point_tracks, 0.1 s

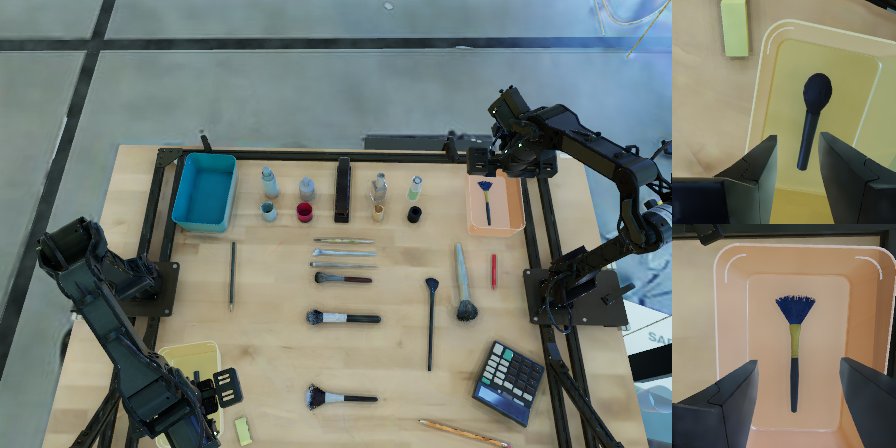R 378 -113 1072, 1 26 96, 100 4 -2, 43. L -259 336 865, -3 43 90, -94 28 -17, 21. Camera 1046, 0 -41 -91
0: (519.4, 153.8, 0.957)
1: (486.5, 174.6, 1.073)
2: (513.9, 175.5, 1.072)
10: (178.6, 398.5, 0.757)
11: (185.5, 408.5, 0.862)
12: (207.4, 400.8, 0.868)

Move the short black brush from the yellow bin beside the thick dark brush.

0: (519.4, 153.7, 0.956)
1: (486.3, 174.4, 1.073)
2: (514.0, 175.4, 1.072)
10: (163.7, 392.2, 0.760)
11: (170.9, 400.3, 0.866)
12: (193.5, 395.7, 0.872)
